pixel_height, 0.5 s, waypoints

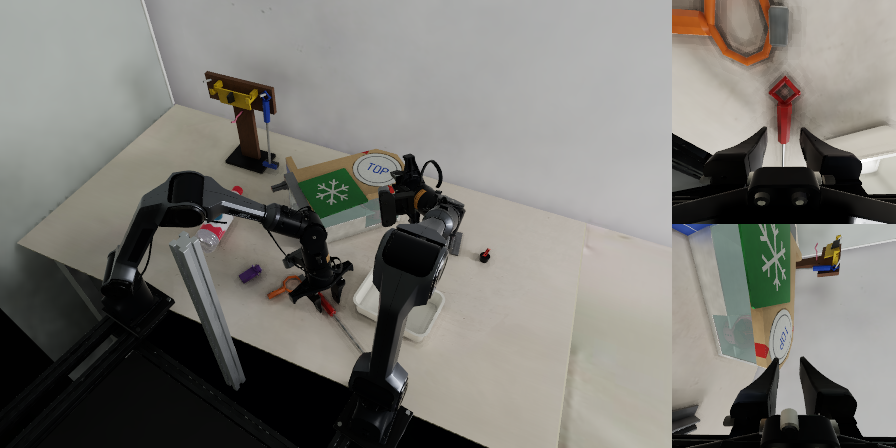R 145 775 820, -34 38 86, -15 -93 35, 25. L -21 968 603, 15 97 -21, 82 0 57, 41. Camera 993, 0 75 66, 100 0 0

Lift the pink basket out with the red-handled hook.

R397180217500500500499 L326306014500500500459
